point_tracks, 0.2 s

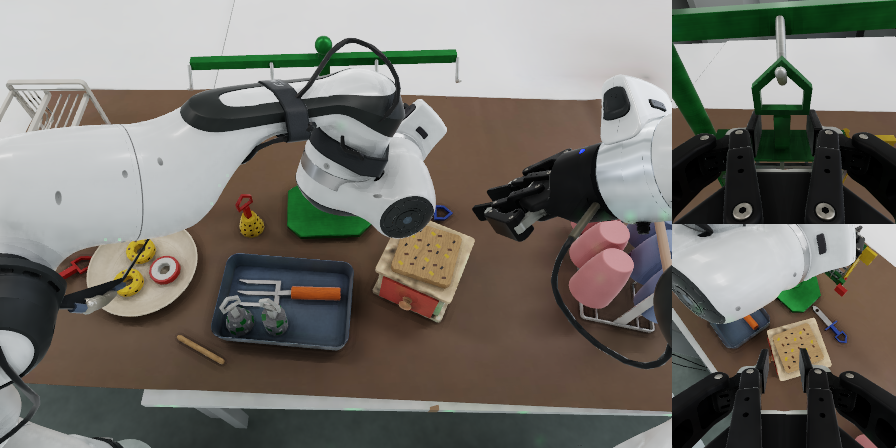R 196 -25 557, -42 10 90, 68 -63 38, 32. L 69 -223 808, -6 -63 78, 100 -1 7, 42. Camera 856, 0 -52 -85
0: (577.7, 187.0, 0.449)
1: (479.6, 216.7, 0.547)
2: (502.0, 191.5, 0.567)
10: (382.7, 132.6, 0.715)
11: (390.4, 102.1, 0.810)
12: (357.0, 101.7, 0.806)

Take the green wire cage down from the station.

0: (577.6, 187.0, 0.449)
1: (479.4, 216.6, 0.547)
2: (501.8, 191.4, 0.567)
10: (382.8, 133.0, 0.711)
11: (390.7, 102.1, 0.806)
12: (356.8, 101.5, 0.801)
